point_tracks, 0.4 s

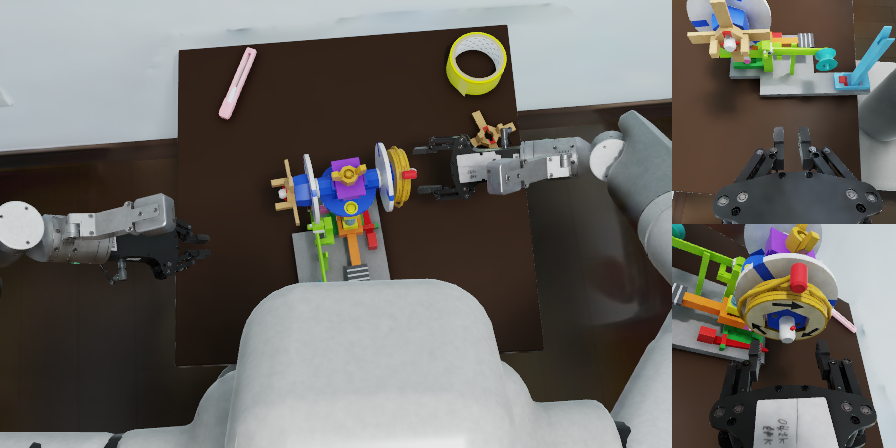R 132 -78 1207, -95 6 30, -13 -97 -22, 50. L -187 31 1137, 78 6 62, 15 95 -28, 13. Camera 1291, 0 -28 -96
0: (511.6, 163.0, 1.171)
1: (429.7, 193.3, 1.215)
2: (424.7, 146.0, 1.199)
10: (115.4, 242.1, 1.062)
11: (199.9, 258.2, 1.132)
12: (197.4, 234.9, 1.142)

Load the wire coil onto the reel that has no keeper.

0: (500.5, 165.0, 1.170)
1: (419.2, 195.4, 1.214)
2: (413.9, 147.9, 1.199)
10: (115.5, 242.3, 1.062)
11: (199.9, 258.3, 1.132)
12: (197.4, 235.0, 1.142)
